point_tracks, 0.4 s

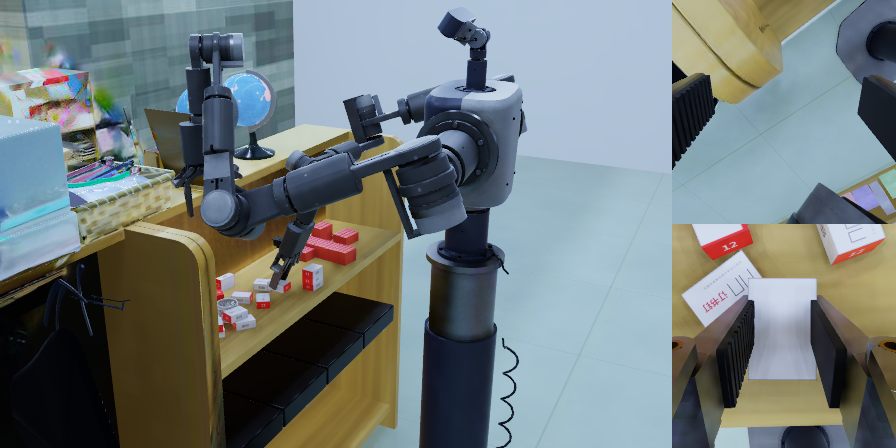R -155 153 1990, -35 79 50, 50 -30 81, 28. L -263 -24 1560, 2 94 34, 90 -17 40, 74. Camera 883, 0 -94 -34
0: (292.4, 246.4, 1.930)
1: (272.8, 284.6, 1.971)
2: (282.9, 278.1, 2.010)
10: (205.3, 156.7, 1.520)
11: (231.8, 208.9, 1.579)
12: (188.0, 216.1, 1.542)

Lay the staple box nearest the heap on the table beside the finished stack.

0: (303.8, 257.6, 1.936)
1: (286.6, 293.1, 1.991)
2: (296.6, 288.6, 2.017)
10: (205.3, 156.6, 1.520)
11: (231.8, 208.9, 1.579)
12: (188.0, 216.1, 1.542)
